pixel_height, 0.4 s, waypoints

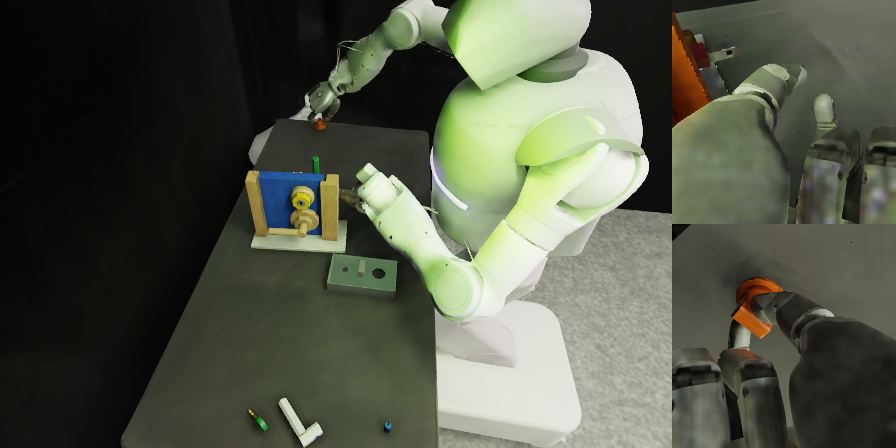R -62 780 1301, -10 92 38, 99 8 6, 10, tips -46 -82 194, -45 -99 194, -29 -73 101, -9 -76 96, 11 -84 87. L 1 741 859, -76 5 64, 50 68 54, 18, tips -43 82 193, -43 109 193, -23 80 98, -2 81 92, 15 86 84. Camera 826, 0 72 70, 100 0 0

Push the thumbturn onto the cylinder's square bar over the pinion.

R319116066500500500490t500500500i500500500 L336190085500500500501t500501500i500500500m500500500
